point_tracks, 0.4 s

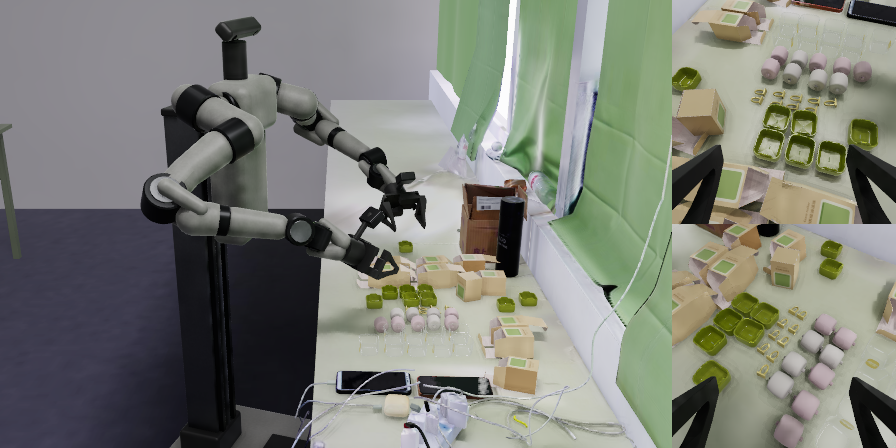R 107 91 1715, 70 29 66, 59 28 -75, 84. L 192 4 1949, 25 75 -61, -96 10 -27, 79. Base. Camera 844, 0 -94 -34
0: (346.8, 249.5, 1.637)
1: (368.3, 256.4, 1.755)
2: (397.1, 270.9, 1.676)
10: (395.3, 192.6, 2.023)
11: (391.3, 227.6, 1.936)
12: (426.5, 223.8, 1.963)
base: (0.000, 0.000, 0.000)

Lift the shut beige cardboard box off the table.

0: (354.9, 245.5, 1.627)
1: (367.7, 256.8, 1.750)
2: (401.7, 268.1, 1.680)
10: (406.8, 196.1, 2.004)
11: (401.0, 236.4, 1.935)
12: (435.8, 233.1, 1.963)
base: (0.000, 0.000, 0.001)
